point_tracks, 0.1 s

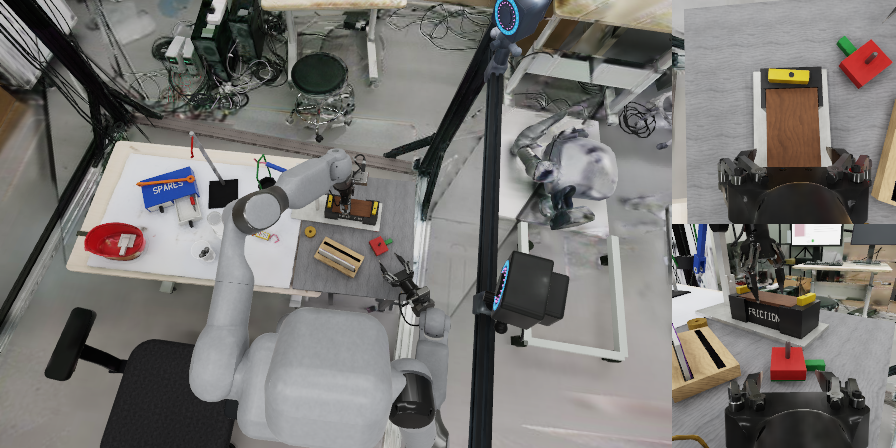R 196 131 1275, -43 -64 64, 89 -42 17, 66. L 58 -73 1312, 19 37 91, -17 92 -35, 88. Camera 1294, 1 -36 -93
0: (405.2, 282.2, 1.198)
1: (377.8, 263.4, 1.267)
2: (397.4, 253.5, 1.282)
10: (345.8, 191.1, 1.203)
11: (348.8, 217.9, 1.293)
12: (352.9, 193.0, 1.330)

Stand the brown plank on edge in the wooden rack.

0: (405.2, 282.2, 1.198)
1: (377.7, 263.4, 1.267)
2: (397.4, 253.5, 1.282)
10: (346.7, 192.1, 1.208)
11: (350.1, 219.0, 1.297)
12: (354.0, 194.3, 1.336)
